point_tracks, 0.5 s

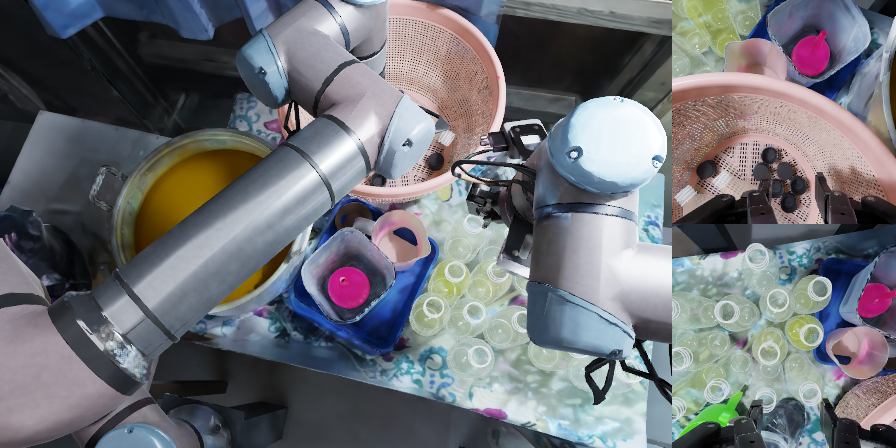R 237 3 654, 11 20 97, -91 -39 18, 52. L 40 -148 786, 7 39 92, -99 11 3, 40. Camera 928, -10 -31 -95
0: (533.6, 205.5, 0.537)
1: (533.1, 236.4, 0.647)
2: (482.7, 216.3, 0.660)
10: (358.3, 87.6, 0.676)
11: (342.1, 137.1, 0.786)
12: (378.1, 133.1, 0.785)

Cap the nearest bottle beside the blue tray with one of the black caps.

0: (613.7, 172.8, 0.523)
1: (600.2, 220.8, 0.628)
2: (547.7, 197.9, 0.645)
10: (379.9, 123.5, 0.805)
11: (363.5, 165.2, 0.912)
12: (394.6, 161.2, 0.911)
